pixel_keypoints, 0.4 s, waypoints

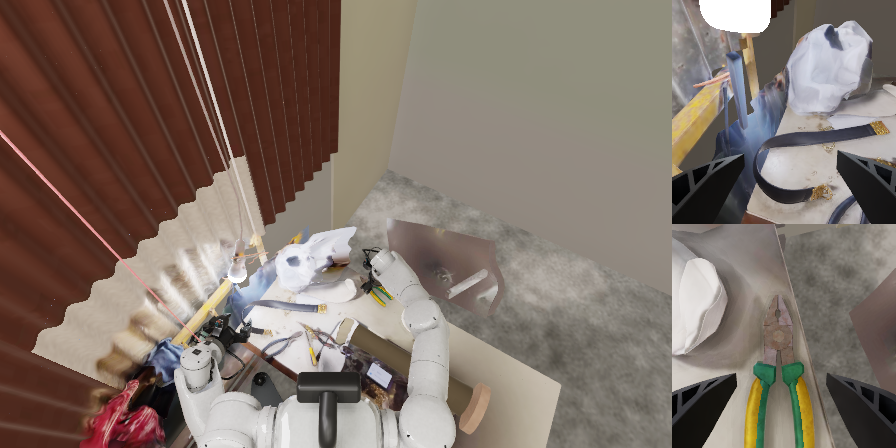R 157 249 1517, -10 40 91, 73 -59 34, 71. L -328 320 1249, 21 -29 93, 97 21 -16, 80. Camera 1432, 1 -57 -82

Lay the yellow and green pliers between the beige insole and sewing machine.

R542582517530604517544586514
